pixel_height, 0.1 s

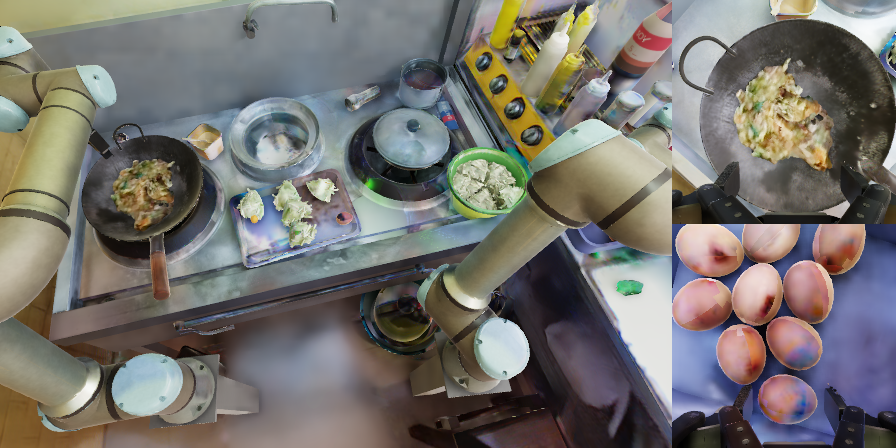R 742 942 595, 0 100 1, -89 1 -46, 65. L -636 760 626, 1 100 0, 83 0 -56, 87. Camera 1051, -2 88 47, 100 2 0

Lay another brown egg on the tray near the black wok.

R592194101500499500460 L098149291500500500501
